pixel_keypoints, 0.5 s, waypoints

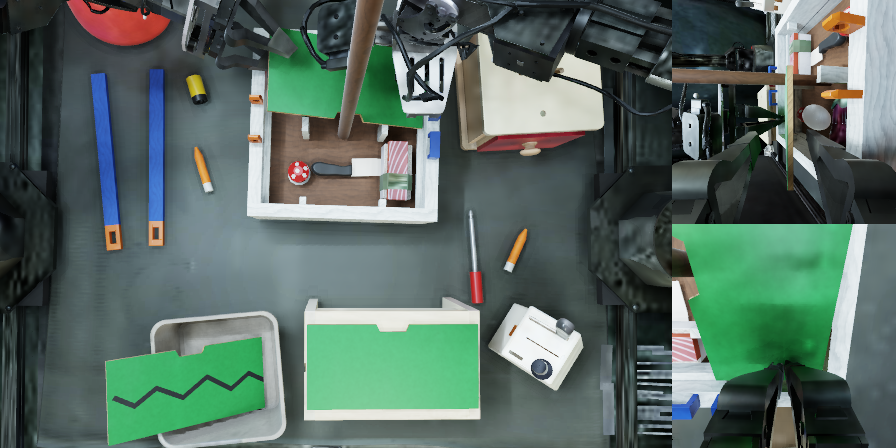R 94 -186 605, -4 2 100, 2 -100 2, 0. L -63 -192 561, 91 28 32, -33 1 94, 41. Camera 701, 3 -3 -100

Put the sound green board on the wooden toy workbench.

R593227522573295518574272518 L341187500444256467448248535
